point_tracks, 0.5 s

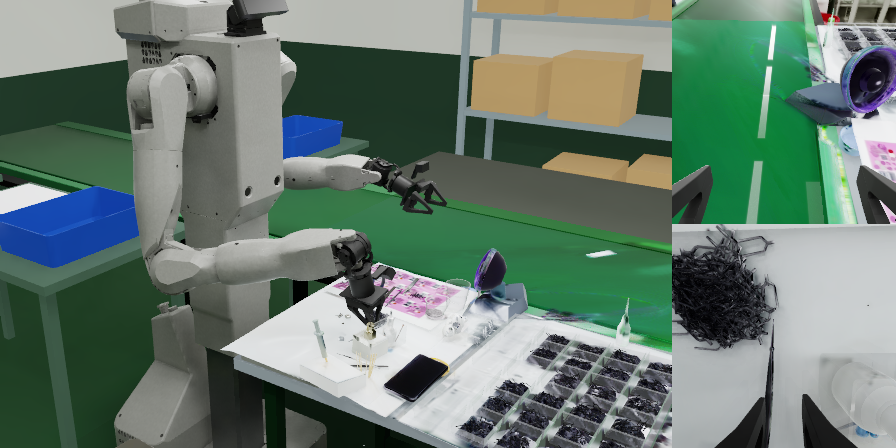R 85 237 1820, 22 85 48, 74 17 -65, 22. L 296 -51 2199, 77 51 -38, -57 30 -77, 89. Camera 880, 0 -94 -34
0: (360.9, 281.1, 1.763)
1: (364.3, 319.1, 1.833)
2: (377.7, 323.5, 1.806)
10: (403.5, 186.7, 2.245)
11: (427.6, 211.9, 2.157)
12: (444.9, 201.5, 2.241)

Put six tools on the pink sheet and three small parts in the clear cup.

0: (359.4, 286.0, 1.772)
1: (361.9, 322.8, 1.845)
2: (375.0, 328.5, 1.816)
10: (403.4, 186.6, 2.245)
11: (427.6, 211.9, 2.158)
12: (444.8, 201.5, 2.242)
